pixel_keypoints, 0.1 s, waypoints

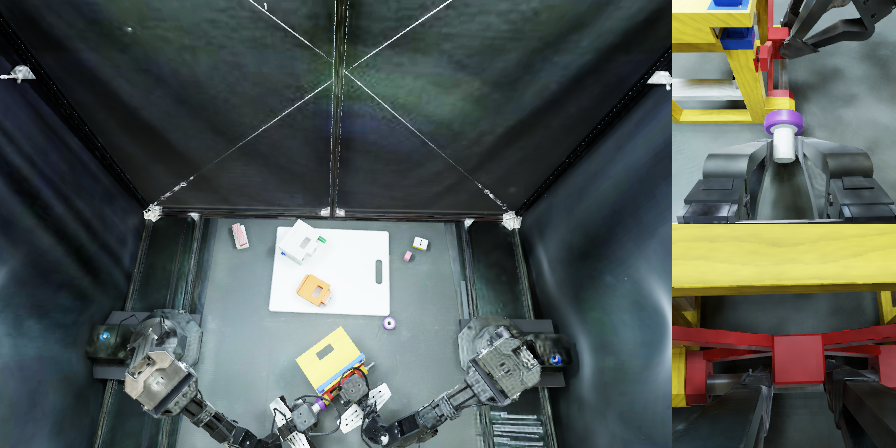R 28 436 1120, -43 -22 87, 81 -52 27, 22. L -59 501 1126, 60 -11 79, 58 74 -34, 19. Camera 1254, 3 -42 -91

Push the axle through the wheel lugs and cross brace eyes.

R533782501508743505514736499 L450806502483777505479766499
